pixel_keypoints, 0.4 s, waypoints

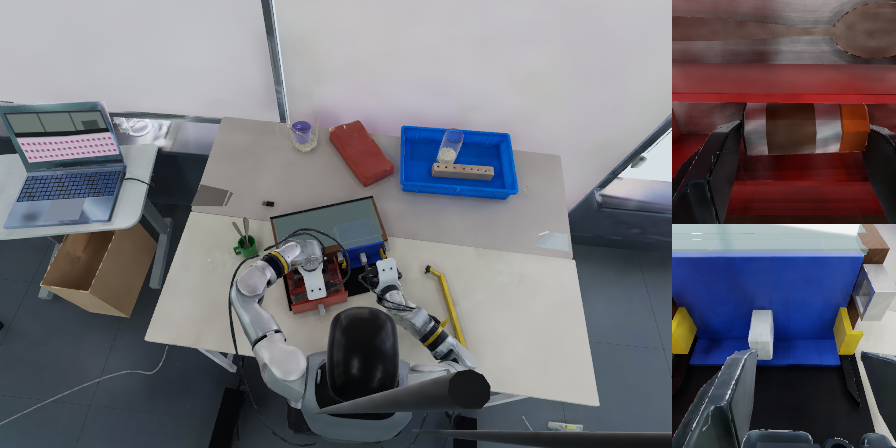R 115 115 1123, -21 -58 79, 97 -21 11, 56. L -70 154 1124, -1 47 88, -97 20 -12, 62. Camera 1093, 1 -48 -88

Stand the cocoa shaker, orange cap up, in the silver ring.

R554607500529566500553557500 L472547456467576462483572458
